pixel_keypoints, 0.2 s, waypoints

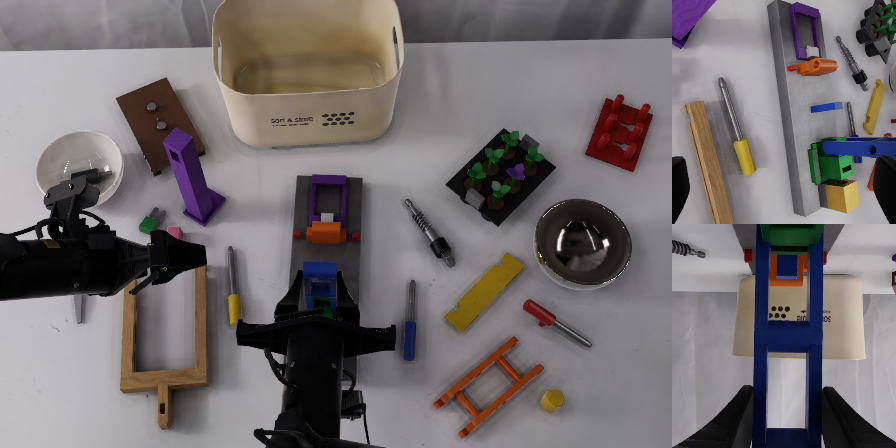R -18 69 883, 4 -68 73, -100 -3 2, 36. L -192 41 898, 65 -1 76, 75 -15 -64, 100. Camera 968, 0 -45 -89

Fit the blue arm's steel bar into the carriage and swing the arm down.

R481693496507580508461579507 L233563500364545500299564500
